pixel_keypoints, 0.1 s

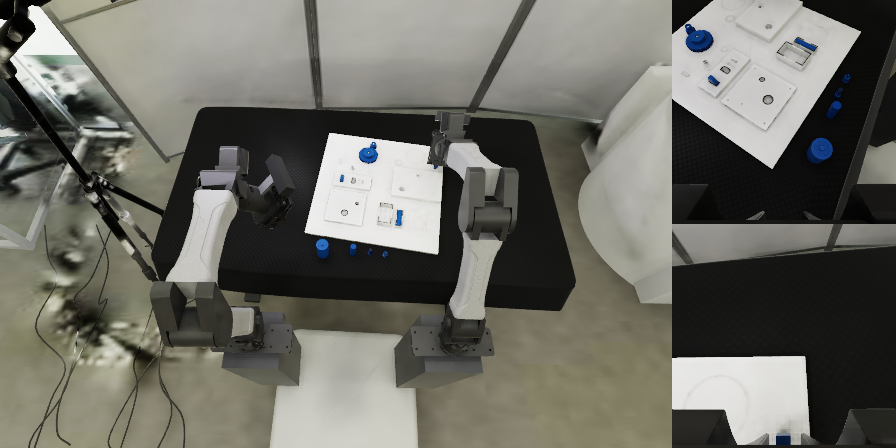R 318 -193 1146, 13 -22 97, 98 17 -10, 26. L -136 -14 900, 62 12 78, 39 81 -44, 30. Camera 955, -1 -47 -88

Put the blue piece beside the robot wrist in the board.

R606412500597408499604409501 L405481500449502502443481498
